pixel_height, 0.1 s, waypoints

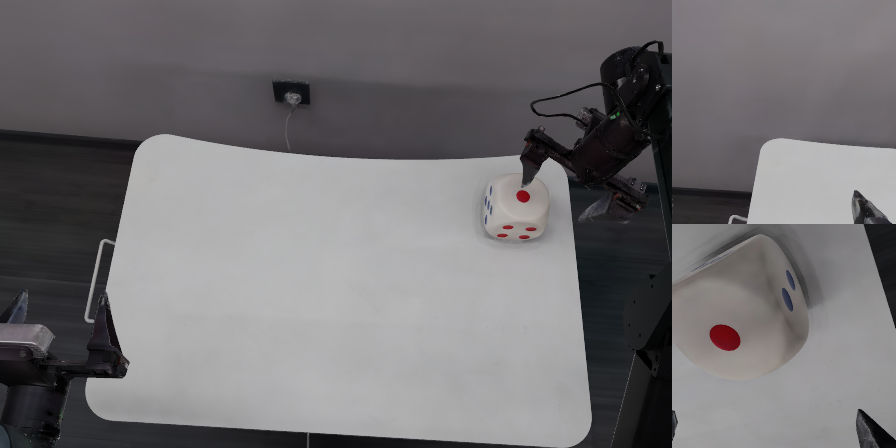R 308 763 357, -21 97 -8, 85 14 -52, 87. L -301 668 184, 3 10 99, 100 -2 -3, 88. Camera 899, 1 92 39, 100 -1 0

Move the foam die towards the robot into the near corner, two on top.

R558200123481569517501 L063301231
